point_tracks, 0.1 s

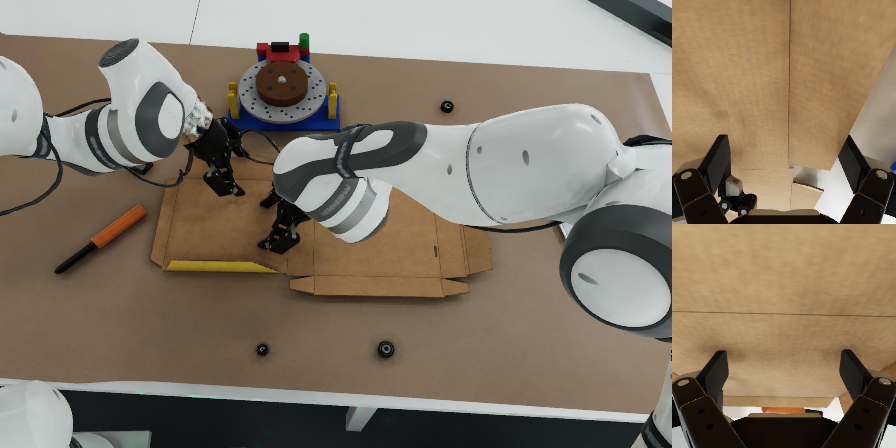R -144 4 941, -67 36 65, 2 88 -47, 87. L -187 -97 979, 38 44 81, 2 -88 47, 87. Camera 837, 4 -49 -87
0: (300.2, 201.8, 0.863)
1: (263.4, 202.4, 0.966)
2: (260.5, 251.0, 0.915)
10: (209.0, 141.6, 0.882)
11: (246.7, 154.6, 1.004)
12: (241.0, 198.7, 0.954)

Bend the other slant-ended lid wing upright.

0: (301.2, 208.2, 0.876)
1: (265.2, 208.9, 0.980)
2: (262.9, 256.9, 0.929)
10: (207.5, 144.7, 0.868)
11: (246.2, 158.0, 0.991)
12: (240.9, 202.7, 0.938)
